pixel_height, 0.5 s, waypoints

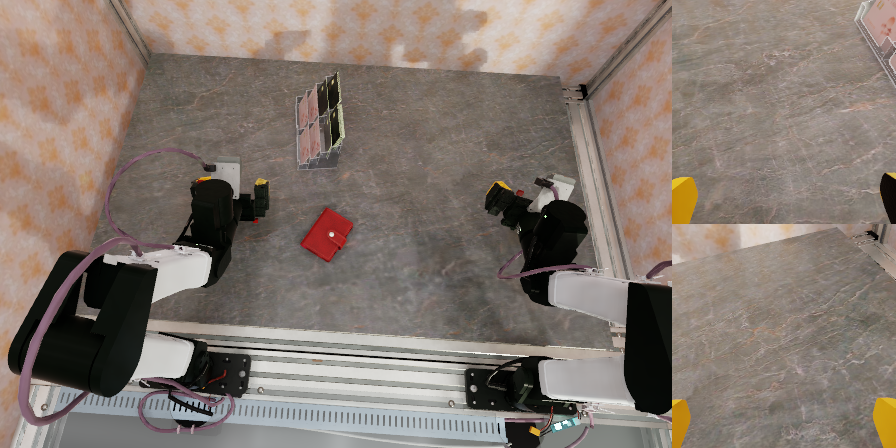R 398 699 350, 17 40 90, 96 13 -24, 93. L -204 709 377, -1 48 88, 100 5 -1, 93. Camera 780, 1 93 37, 100 -1 0

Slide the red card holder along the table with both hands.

R512198083496500506485 L241185075494520510482
